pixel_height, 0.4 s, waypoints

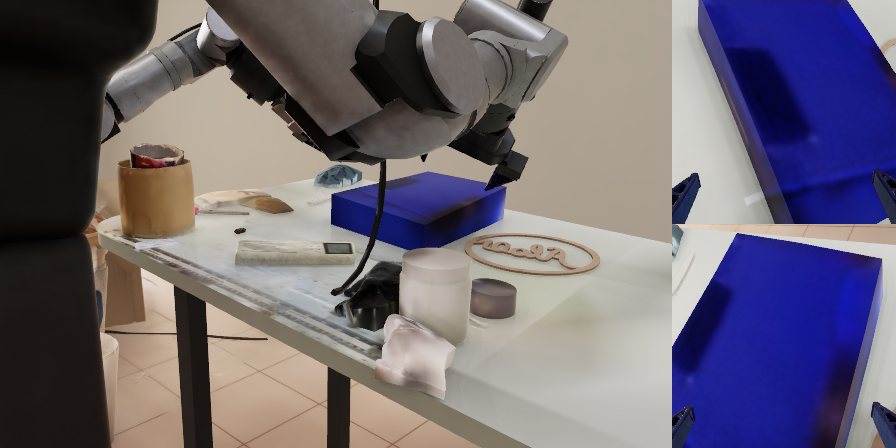R 186 179 954, -1 61 79, 89 37 -27, 103. L 25 168 1064, 77 63 6, 34 -34 -88, 103. Camera 283, 0 27 96, 100 -1 0

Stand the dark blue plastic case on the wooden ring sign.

R457170104500500500501 L365154109493505499500
